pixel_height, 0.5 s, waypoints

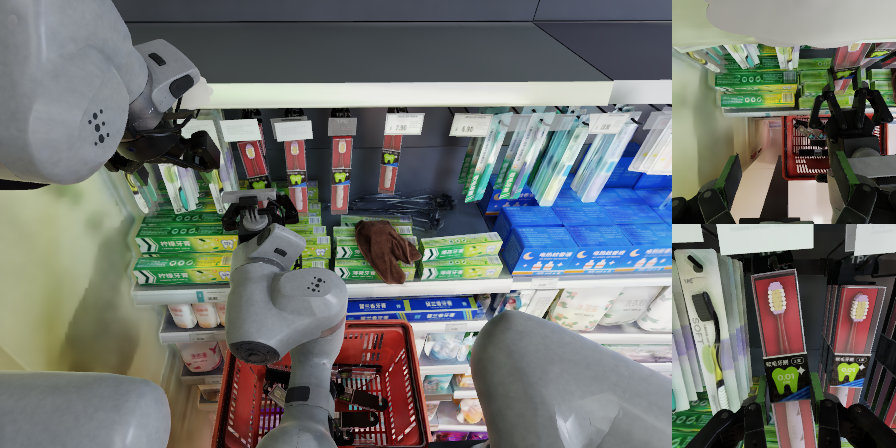R -140 477 610, -10 -5 99, 99 -6 10, 41. L -237 356 485, -3 89 46, 100 0 6, 88. Camera 733, 1 68 73, 100 -1 0

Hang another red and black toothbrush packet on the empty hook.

R265189256500502500461 L178178377
